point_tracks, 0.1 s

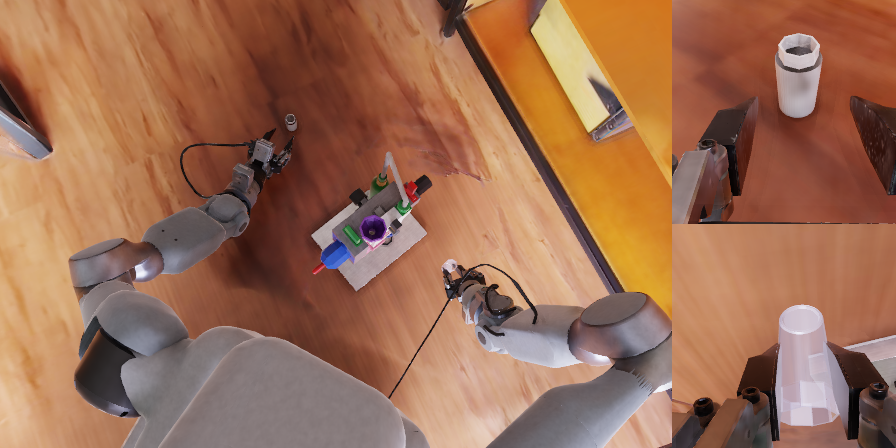R 272 106 1369, -17 -33 93, -95 32 -6, 24. L -135 -227 1458, 38 -71 59, 91 41 -9, 50. Camera 1427, 0 -21 -98
0: (468.8, 289.8, 1.258)
1: (458.0, 265.2, 1.371)
2: (440.7, 271.1, 1.368)
10: (261.6, 165.7, 1.387)
11: (295.4, 140.5, 1.454)
12: (270.8, 129.8, 1.461)

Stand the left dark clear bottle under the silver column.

0: (458.8, 283.8, 1.262)
1: (441.3, 262.0, 1.374)
2: (433.9, 265.4, 1.372)
10: (261.6, 165.7, 1.387)
11: (295.3, 140.5, 1.454)
12: (270.8, 129.8, 1.461)
